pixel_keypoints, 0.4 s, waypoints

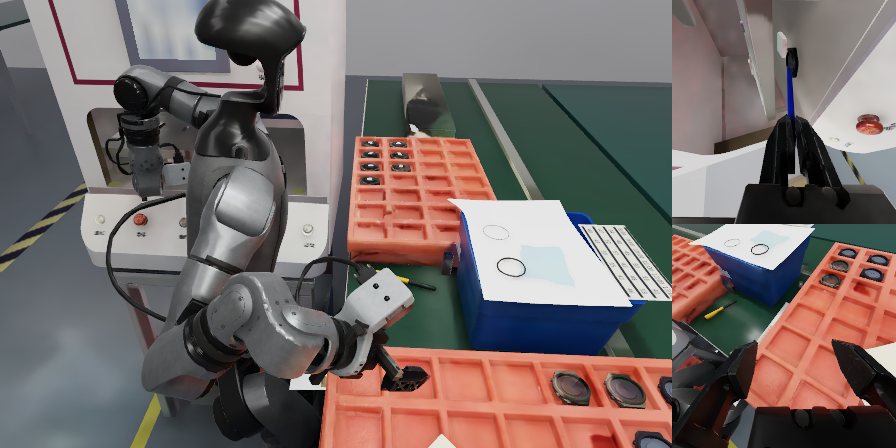R 76 150 543, 70 24 67, 49 52 -70, 80. L -440 -120 1072, -38 -21 90, 4 97 24, 5. Camera 606, 0 -83 -55

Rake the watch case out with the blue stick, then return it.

R492678500 L310429498309425496309414498
